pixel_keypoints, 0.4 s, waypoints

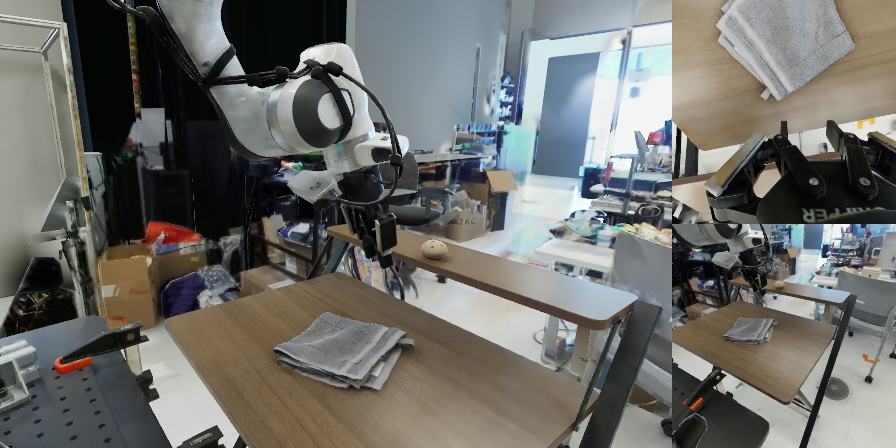R 73 58 696, 26 90 36, -40 -24 89, 51. Camera 379, 0 -97 -24

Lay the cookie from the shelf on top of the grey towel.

R580406566616499571573485584
